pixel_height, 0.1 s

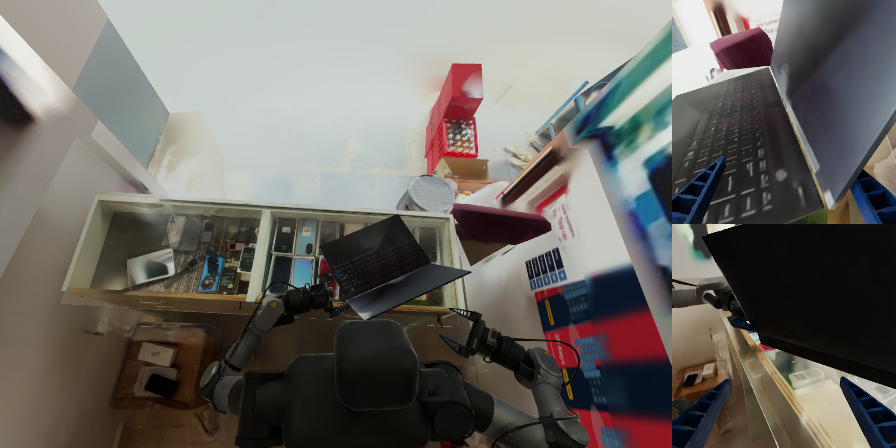R 391 1050 127, -88 7 47, 47 0 88, 93. L 63 1099 247, 95 18 25, 22 17 -96, 93. Camera 1156, 1 91 42, 100 -2 0

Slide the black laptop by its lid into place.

R448323106500500500499 L345286061500498499498
